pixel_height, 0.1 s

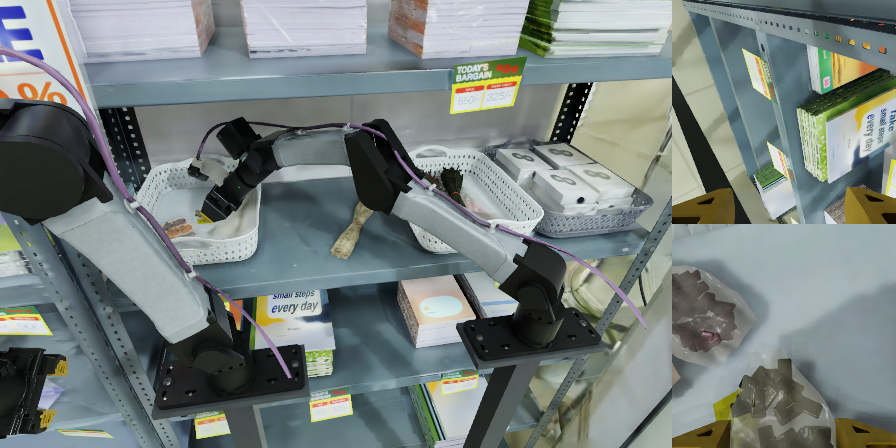R -285 500 743, -73 68 6, 11 3 99, 36. L -399 516 309, 3 86 50, 3 -50 86, 39. Camera 521, 0 59 81, 100 0 0

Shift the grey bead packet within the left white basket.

R211208020503505501498 L051393005500500500501
